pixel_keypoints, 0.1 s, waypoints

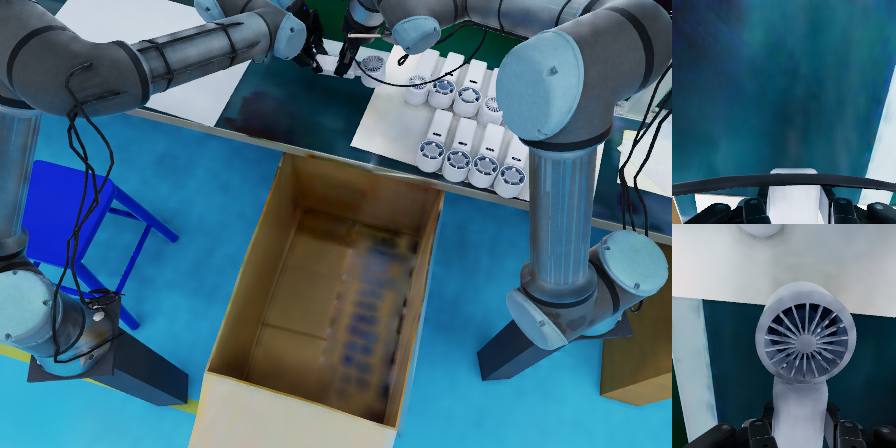R 14 -365 1233, -28 34 90, -27 87 -42, 42. L -37 -376 1243, 42 49 77, 27 -87 41, 41. Camera 1061, -1 -43 -90

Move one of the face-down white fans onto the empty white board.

R522211500510245502501282498 L460197501486253494483263507
